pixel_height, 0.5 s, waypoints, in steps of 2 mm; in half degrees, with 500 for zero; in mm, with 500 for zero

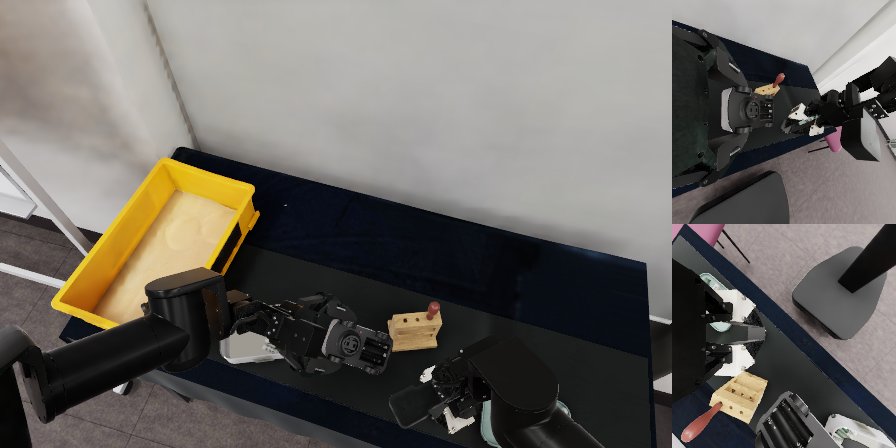R 202 1008 200, -1 100 1, -42 -1 91, 30. L 25 875 290, 72 69 3, -33 38 -86, 76. Camera 1058, 0 84 53, 100 0 0

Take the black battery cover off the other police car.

R437408025500500500499 L361351097499498476460
